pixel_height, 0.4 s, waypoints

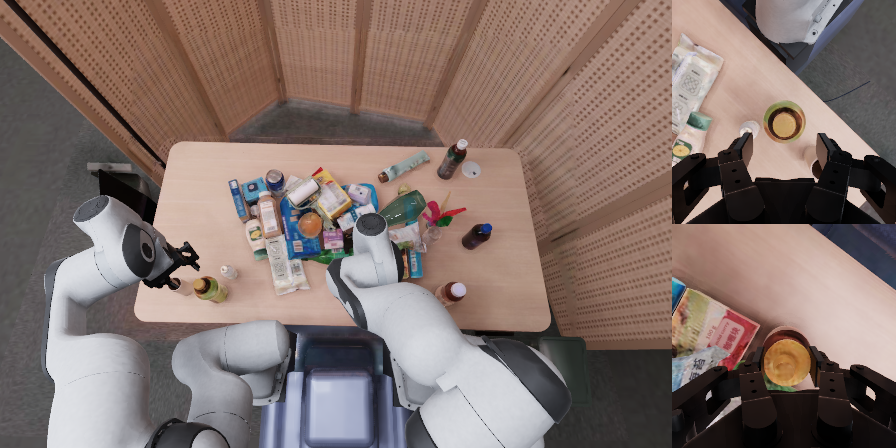R 105 1045 238, 7 99 -12, -84 0 -54, 38. L -407 897 197, 16 97 -17, -74 0 -67, 57. Camera 1154, 0 93 36, 100 0 0

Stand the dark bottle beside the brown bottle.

R370269153501501500462 L185275255500500500499
